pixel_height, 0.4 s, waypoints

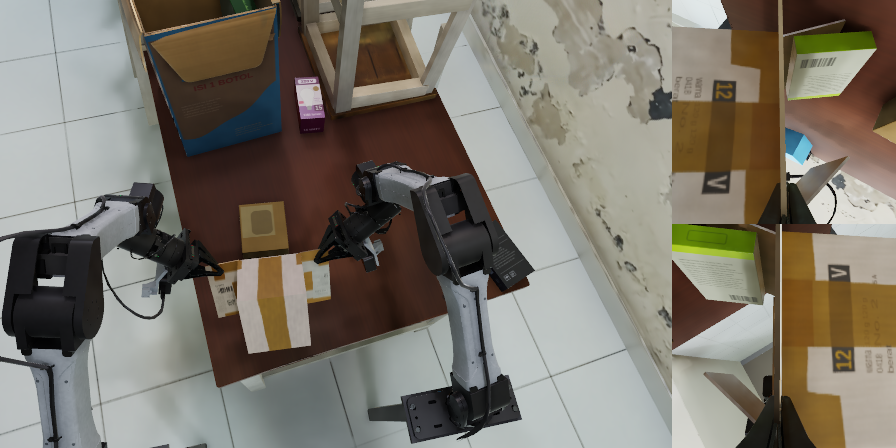R 56 933 315, -71 53 -47, 18 -51 -84, 2. L -154 933 280, 78 60 -17, -22 51 83, 2. Camera 1103, 9 92 39, 100 -9 0

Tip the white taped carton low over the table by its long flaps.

R321256167504500501498 L218271174505503498498
